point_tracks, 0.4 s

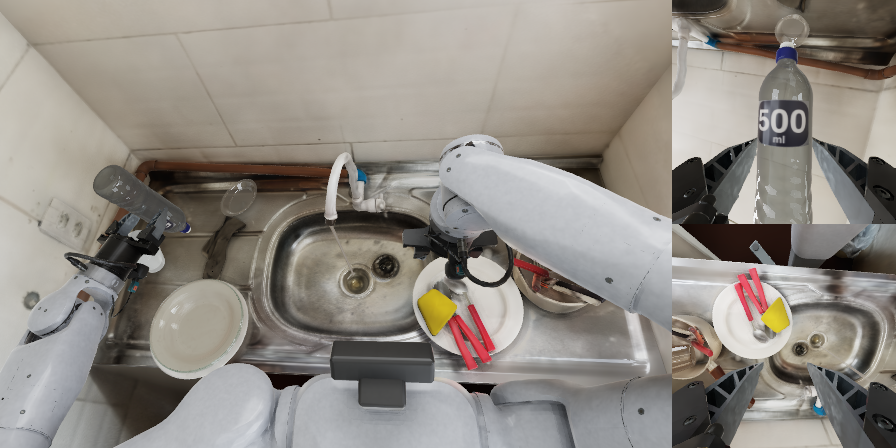R 182 58 673, 6 42 90, -100 0 6, 49. L -378 -32 780, 32 -79 53, -91 -10 41, 60. Camera 882, -11 -47 -88
0: (454.2, 229.1, 0.565)
1: (459.0, 257.1, 0.671)
2: (419.1, 257.0, 0.676)
10: (114.4, 257.1, 0.717)
11: (137.6, 206.7, 0.797)
12: (165.6, 209.9, 0.764)

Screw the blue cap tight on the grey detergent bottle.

0: (454.5, 228.9, 0.565)
1: (459.5, 256.9, 0.671)
2: (419.2, 256.8, 0.675)
10: (89.4, 272.4, 0.748)
11: (97.1, 219.8, 0.807)
12: (114.6, 218.3, 0.803)
